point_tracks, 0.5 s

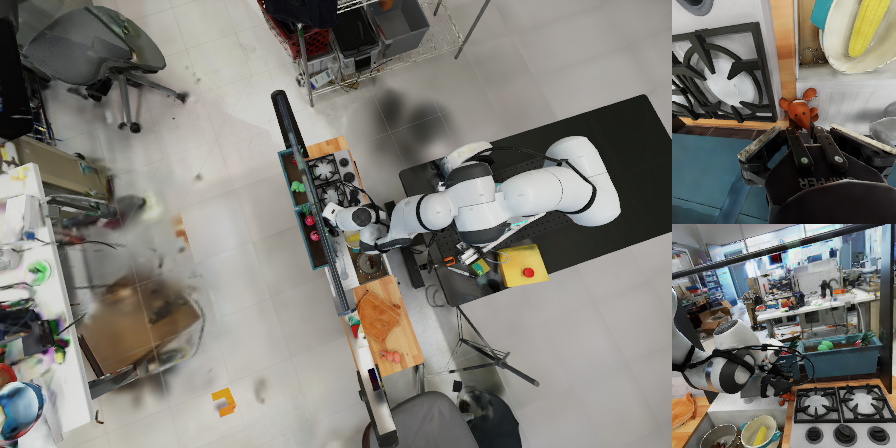R -45 -4 1236, -40 6 92, 21 98 3, 26. Camera 1360, 0 -16 -99
0: (336.7, 221.4, 1.126)
1: (325.3, 218.2, 1.235)
2: (327.4, 228.0, 1.236)

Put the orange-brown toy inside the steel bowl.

0: (341.9, 218.9, 1.087)
1: (331.0, 219.0, 1.198)
2: (331.9, 223.3, 1.198)
